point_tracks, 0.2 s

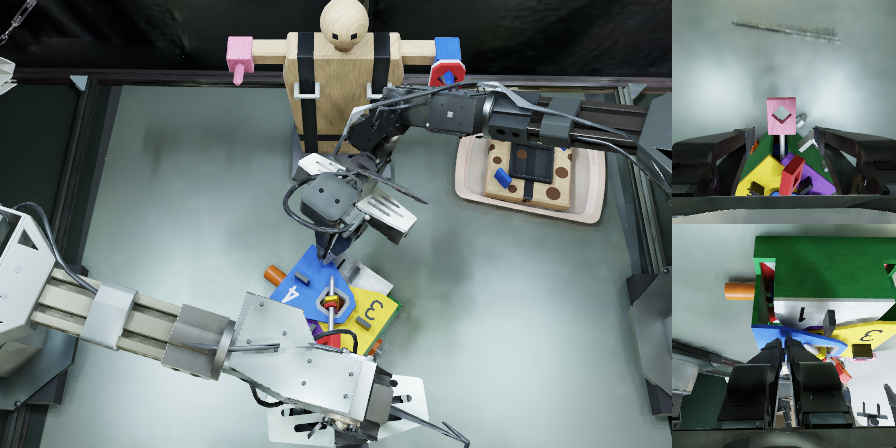R -12 41 747, -39 78 49, 81 54 -22, 0. L 9 206 654, -2 40 92, -99 10 -6, 55. Camera 808, 0 -40 -92
0: (365.5, 178.9, 0.688)
1: (320.0, 251.9, 0.750)
2: (332.7, 260.7, 0.745)
10: (348.5, 396.3, 0.544)
11: (311.0, 414.3, 0.651)
12: (378.0, 406.5, 0.656)

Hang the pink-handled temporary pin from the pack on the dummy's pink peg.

0: (364.1, 181.9, 0.698)
1: (320.0, 254.1, 0.759)
2: (332.7, 262.7, 0.755)
10: (347.0, 393.6, 0.556)
11: (308.4, 411.3, 0.663)
12: (375.3, 403.7, 0.669)
